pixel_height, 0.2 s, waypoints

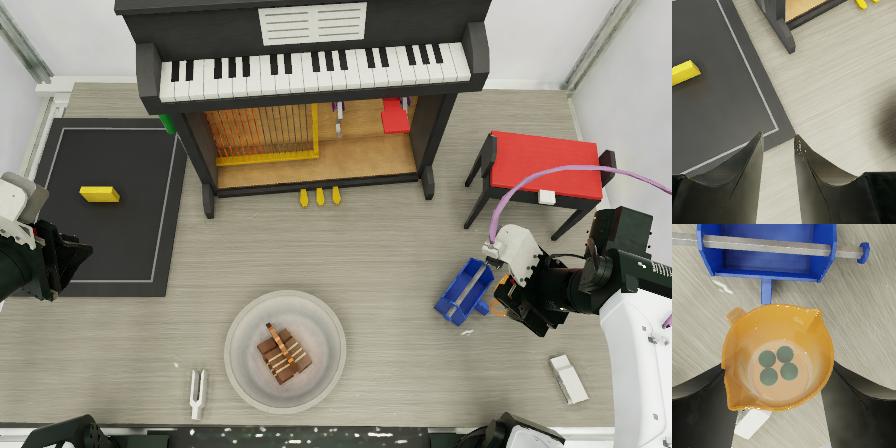R 301 714 212, -34 88 32, 57 -8 82, 56. L -334 579 244, 35 50 79, 91 0 -41, 26. Camera 826, 1 90 43, 100 -2 0

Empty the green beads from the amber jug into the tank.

R525303094492508483459 L077245247499500500501
